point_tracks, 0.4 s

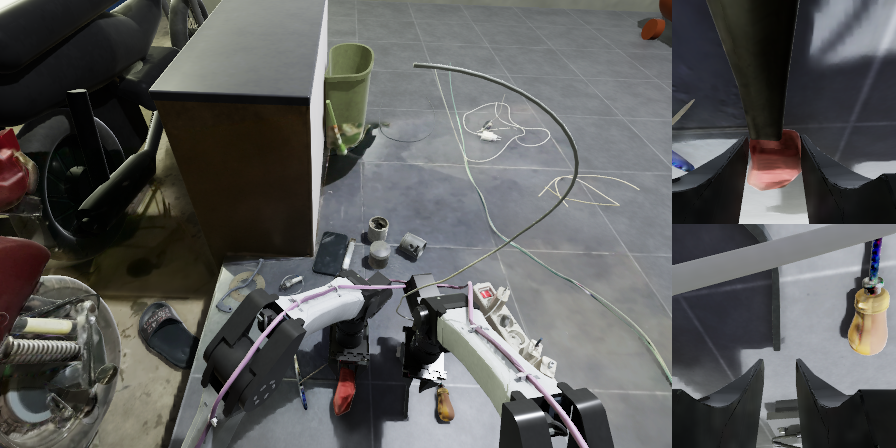R 162 327 724, -2 65 76, 98 16 -12, 22. L 23 333 782, -4 77 64, 100 7 -3, 36. Camera 821, 3 -68 -74
0: (427.2, 362.6, 0.632)
1: (404.3, 380.8, 0.726)
2: (424.9, 385.2, 0.721)
10: (349.6, 344.3, 0.705)
11: (358.8, 374.7, 0.781)
12: (333.8, 372.7, 0.783)

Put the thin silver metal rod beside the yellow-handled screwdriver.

0: (427.1, 362.6, 0.633)
1: (404.2, 380.8, 0.726)
2: (425.1, 385.3, 0.721)
10: (349.5, 345.8, 0.711)
11: (362.1, 376.9, 0.786)
12: (329.8, 374.9, 0.787)
